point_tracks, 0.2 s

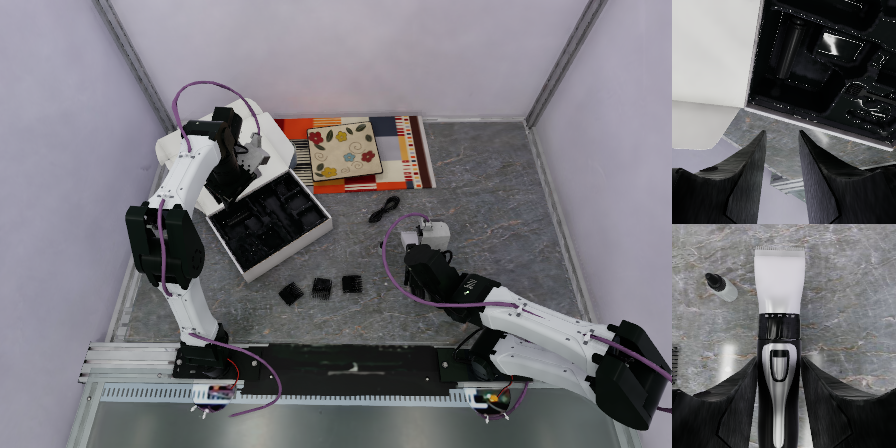R 190 98 935, -10 -38 92, 100 -5 9, 34. L -274 -55 974, -4 37 93, 78 60 -20, 25. Camera 944, -3 -49 -87
0: (431.4, 292.0, 0.824)
1: (404.2, 265.5, 0.932)
2: (426.3, 264.2, 0.937)
10: (213.9, 178.8, 0.863)
11: (232.5, 207.2, 0.970)
12: (219.4, 196.5, 0.979)

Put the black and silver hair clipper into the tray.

0: (421.0, 278.9, 0.801)
1: (400.7, 255.2, 0.912)
2: (409.1, 254.2, 0.914)
10: (209.8, 184.1, 0.844)
11: (231.8, 208.6, 0.955)
12: (216.4, 200.1, 0.961)
